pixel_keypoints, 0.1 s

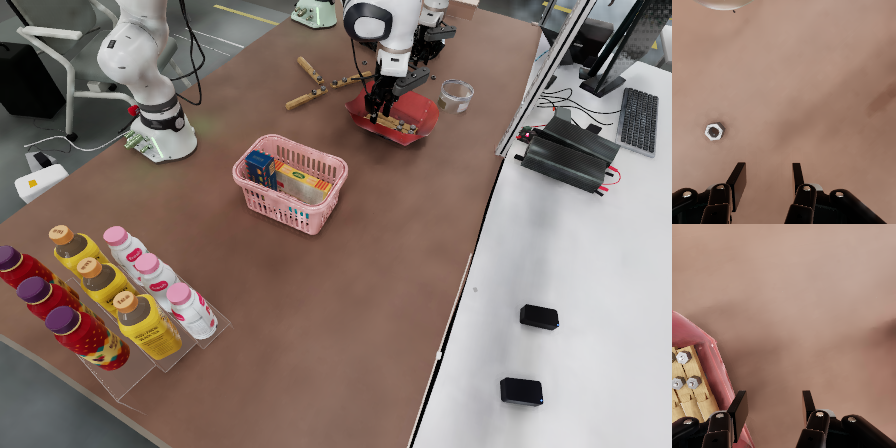R 132 -325 1086, -7 59 80, -74 51 -44, 50. L 350 -669 1490, -6 59 81, -95 22 -23, 44. Camera 852, 6 -59 -80

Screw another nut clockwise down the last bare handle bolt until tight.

R551285500552332502534347498 L606216500591264493602256507
